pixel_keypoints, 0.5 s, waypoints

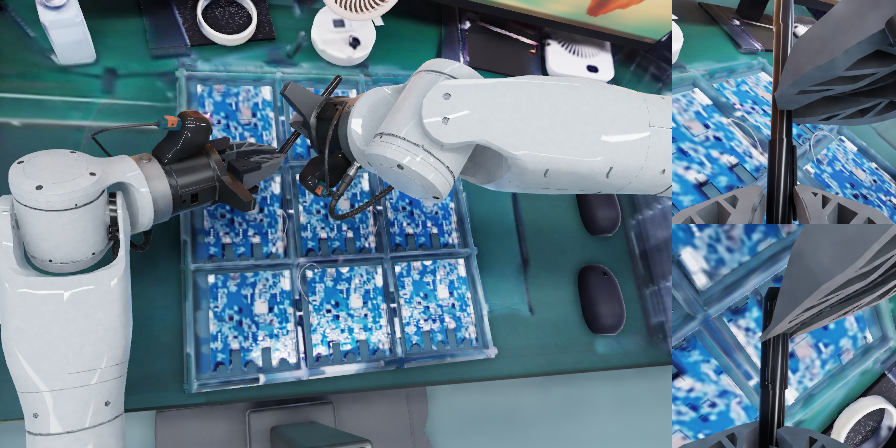R -38 -124 641, -48 -17 86, -70 -52 -49, 9. L -79 -86 644, 72 -30 63, 67 54 -51, 11. Camera 722, 22 -30 -93

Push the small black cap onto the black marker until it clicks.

R519356498475366494464352502 L352442500442413503432401494
